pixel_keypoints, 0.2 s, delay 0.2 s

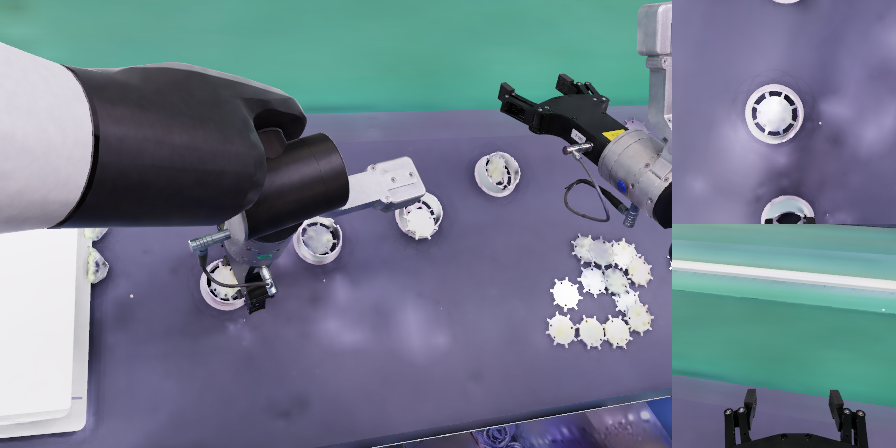R 222 -146 743, -37 -59 72, 93 -20 32, 69. L -102 53 720, -24 31 92, 40 89 -20, 31. Camera 740, 24 -32 -92

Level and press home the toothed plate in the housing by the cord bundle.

L419525500417617498393533502
